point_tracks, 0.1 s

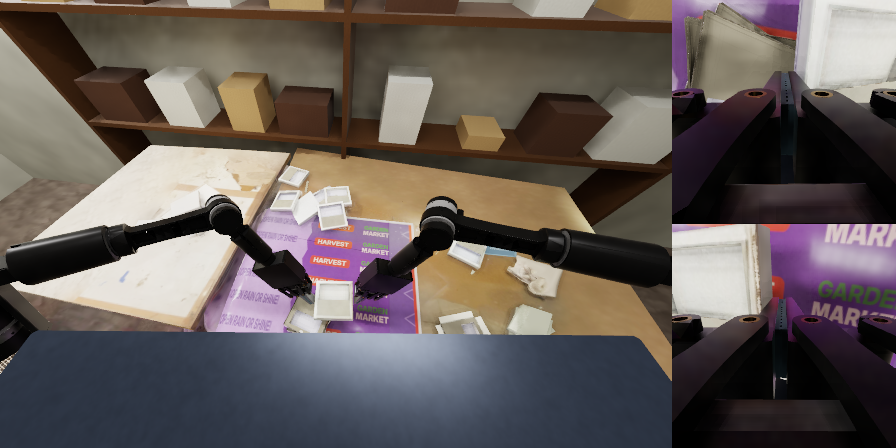R 64 221 675, -34 57 75, 94 24 24, 0. L -77 221 677, 41 66 63, 91 -27 -31, 0. Base. Camera 773, 0 -61 -79
0: (377.1, 283.2, 0.586)
1: (354.7, 298.0, 0.673)
2: (360.8, 299.1, 0.677)
10: (288.3, 278.0, 0.601)
11: (313.1, 297.9, 0.674)
12: (307.2, 299.0, 0.680)
base: (0.000, 0.000, 0.000)

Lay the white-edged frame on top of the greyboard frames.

0: (361.8, 292.4, 0.571)
1: (341.0, 304.5, 0.661)
2: (347.3, 306.1, 0.665)
10: (275.2, 279.0, 0.599)
11: (299.6, 300.6, 0.671)
12: (293.8, 301.1, 0.678)
